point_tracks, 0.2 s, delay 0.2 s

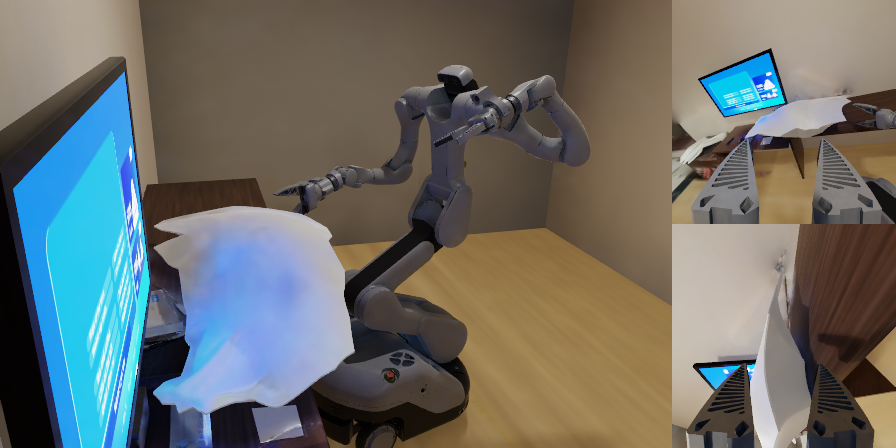R -197 -47 2067, -67 41 -61, 12 88 46, 119. L 337 -245 1776, -82 49 -30, -37 -4 93, 119. Base. Camera 792, 0 -94 -34
0: (303.9, 197.5, 2.141)
1: (276.3, 192.6, 2.035)
2: (282.9, 228.1, 2.098)
10: (477.9, 125.0, 1.812)
11: (436.0, 144.6, 1.840)
12: (461.1, 140.4, 1.711)
base: (0.000, 0.000, 0.000)

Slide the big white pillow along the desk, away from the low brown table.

0: (301.2, 198.2, 2.139)
1: (273.2, 193.3, 2.034)
2: (279.9, 228.8, 2.097)
10: (477.9, 125.0, 1.812)
11: (436.0, 144.5, 1.840)
12: (461.1, 140.4, 1.711)
